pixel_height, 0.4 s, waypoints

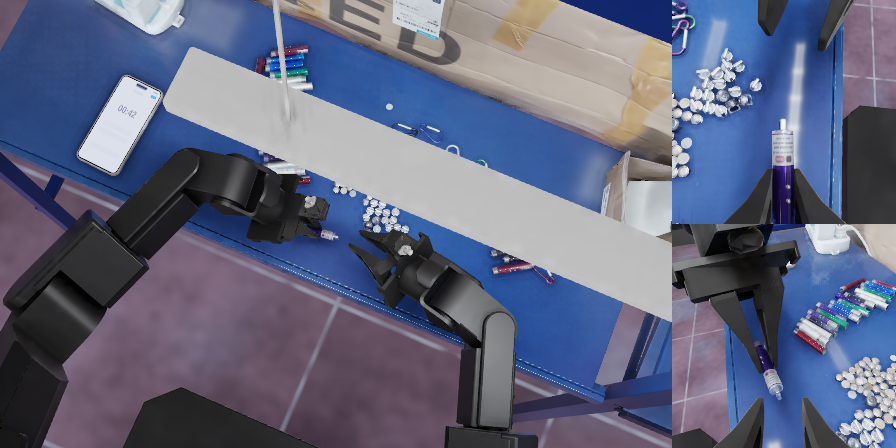R 49 1261 280, -74 37 56, 62 5 79, 22. L -22 1302 309, 64 74 -20, -29 -2 -96, 12. Camera 1387, 1 97 24, 100 -1 0

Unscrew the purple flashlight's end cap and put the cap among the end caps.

R351240130517486515501 L300210129498527492488
